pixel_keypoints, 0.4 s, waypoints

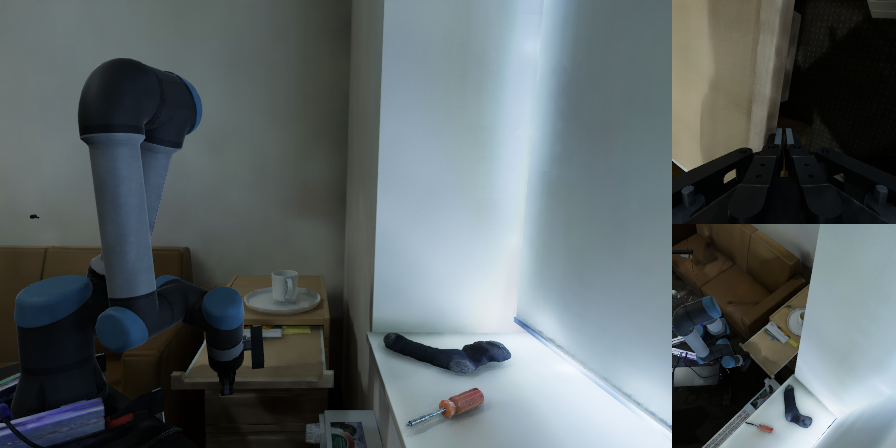R -252 376 987, -13 77 62, 19 63 -75, 1. Camera 670, 2 -99 -13

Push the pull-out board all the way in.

R393690521394731517394739523
